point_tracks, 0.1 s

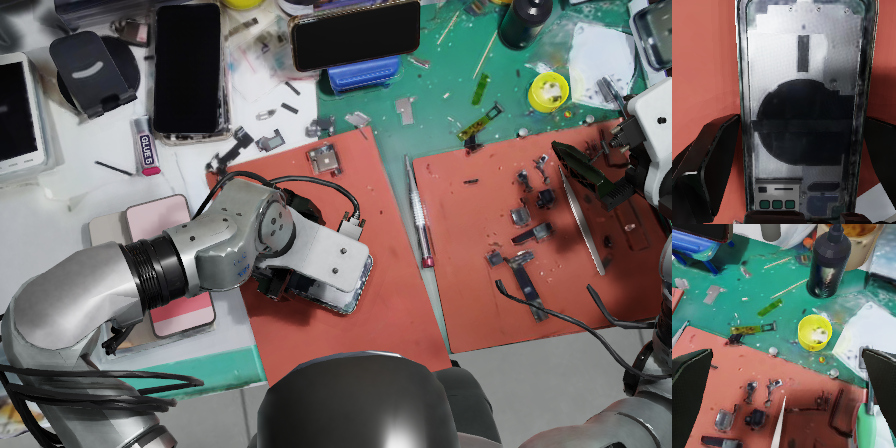R 250 -93 798, -45 -53 72, 85 -51 16, 82. L -36 40 894, 24 29 93, -39 90 -18, 70. Camera 910, 0 -17 -99
0: (693.8, 188.7, 0.712)
1: (555.3, 152.7, 0.790)
2: (640.0, 100.3, 0.806)
10: (266.4, 229.3, 0.782)
11: (285.2, 300.0, 0.885)
12: (318.9, 223.0, 0.902)

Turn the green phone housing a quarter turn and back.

0: (693.8, 188.7, 0.712)
1: (555.3, 152.7, 0.790)
2: (640.1, 100.3, 0.806)
10: (265.2, 233.9, 0.778)
11: (297.0, 294.7, 0.883)
12: (311.8, 222.4, 0.897)
